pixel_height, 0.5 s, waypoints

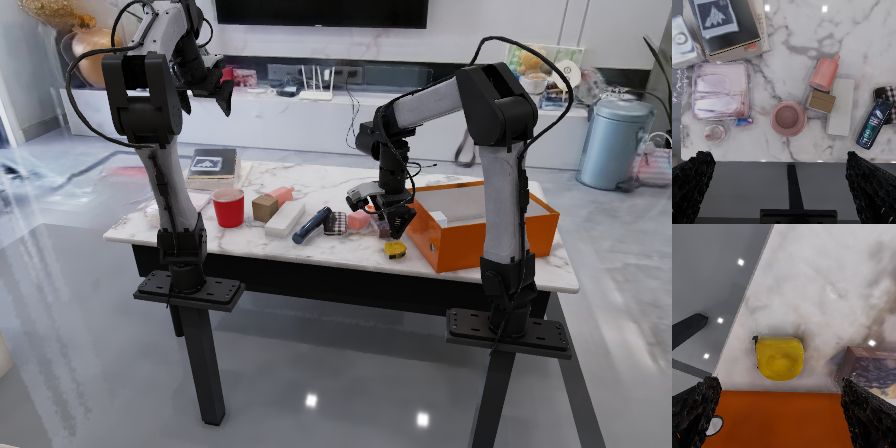R 118 522 930, 0 100 1, -26 -1 97, 84. L -291 297 1063, 8 90 43, 98 1 -20, 94. Camera 602, 0 49 87, 100 0 0

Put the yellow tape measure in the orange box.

R395247021499502500500 L208110305
